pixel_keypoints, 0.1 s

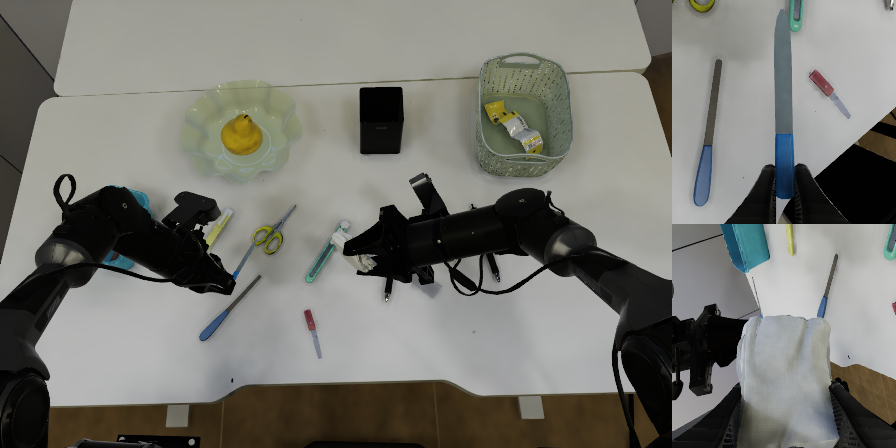R 33 44 754, -88 21 42, 45 63 63, 37. L -161 86 796, 47 43 77, 78 21 -59, 7. Camera 887, -5 -41 -91

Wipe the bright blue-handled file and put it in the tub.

R621520479532534506539547475 L312530504374580513365574506
